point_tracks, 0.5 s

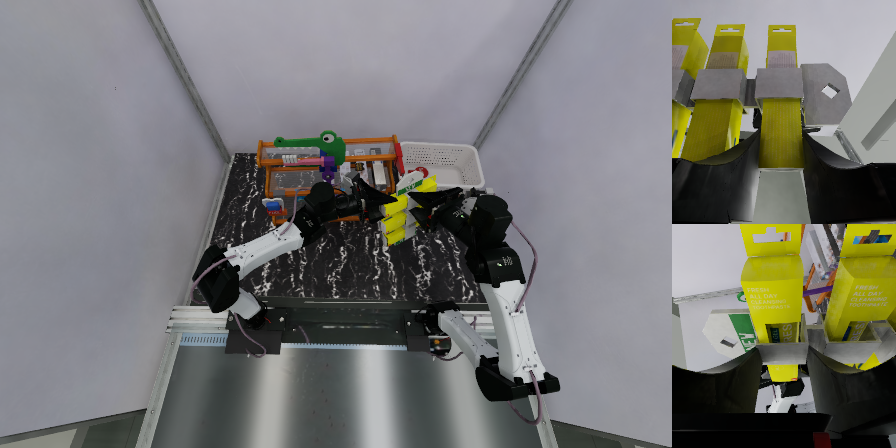R 202 -59 690, -46 -61 65, 14 67 73, 47. L 147 -52 692, 97 -25 3, -15 -66 -74, 37. Camera 975, -1 -49 -87
0: (447.0, 230.1, 0.612)
1: (414.3, 191.8, 0.666)
2: (412.3, 210.6, 0.714)
10: (347.9, 215.6, 0.689)
11: (392.2, 196.2, 0.671)
12: (392.1, 211.7, 0.713)

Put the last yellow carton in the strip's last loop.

0: (449.0, 229.5, 0.603)
1: (415.5, 196.0, 0.669)
2: (414.6, 201.8, 0.685)
10: (349.0, 217.7, 0.703)
11: (392.7, 198.2, 0.688)
12: (391.5, 216.5, 0.736)
